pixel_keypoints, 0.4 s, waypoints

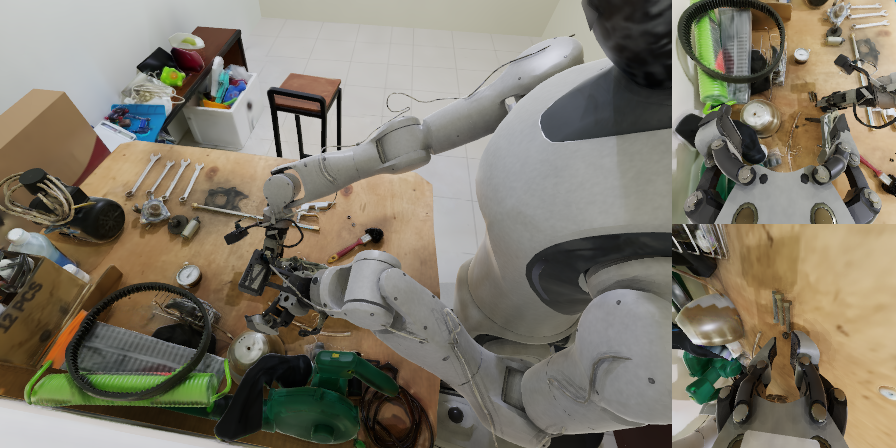R -187 138 871, -22 94 27, 11 -25 96, 18. L -141 137 616, -80 16 57, 24 -80 55, 120. Camera 812, 0 -57 -82

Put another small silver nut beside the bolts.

R446486500437549506440544497 L475601500442556503414658498
